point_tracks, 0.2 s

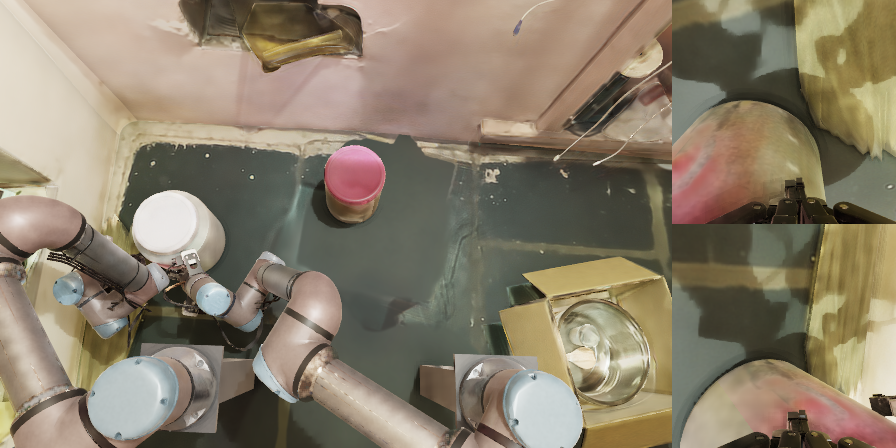R -470 147 1477, -53 -16 83, -80 -25 -55, 1. L -606 100 1492, 21 -22 95, -95 -27 15, 1. Camera 1629, 0 -26 -97
0: (194.5, 281.7, 1.377)
1: (186.9, 272.2, 1.483)
2: (180.2, 270.9, 1.471)
10: (116.1, 268.0, 1.377)
11: (138.1, 255.3, 1.493)
12: (144.2, 257.3, 1.490)

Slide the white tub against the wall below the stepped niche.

0: (196.9, 272.2, 1.378)
1: (190.2, 262.9, 1.485)
2: (183.5, 261.2, 1.474)
10: (119.9, 256.4, 1.382)
11: (142.8, 244.5, 1.497)
12: (148.7, 246.8, 1.493)
